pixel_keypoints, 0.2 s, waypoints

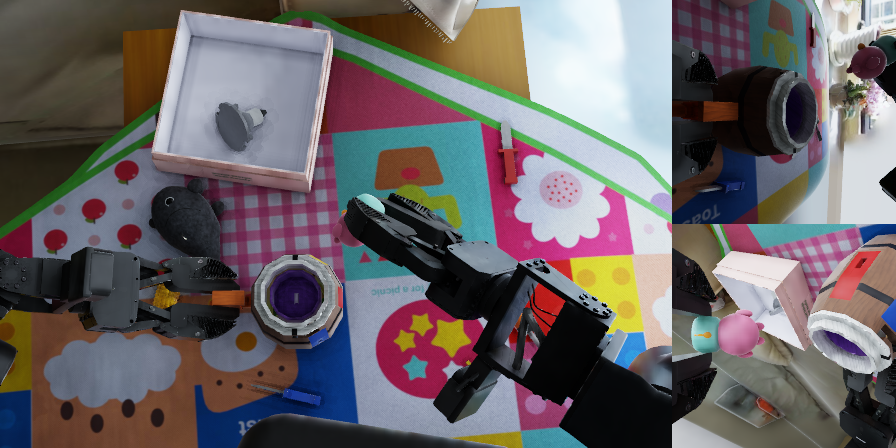R 36 -17 949, -69 -51 51, -63 7 -78, 33. L -124 88 1057, 88 11 46, 1 97 -24, 16. Camera 1115, 0 -23 -97

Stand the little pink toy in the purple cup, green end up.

R614583498528489481516495509 L290603500392627502393601498
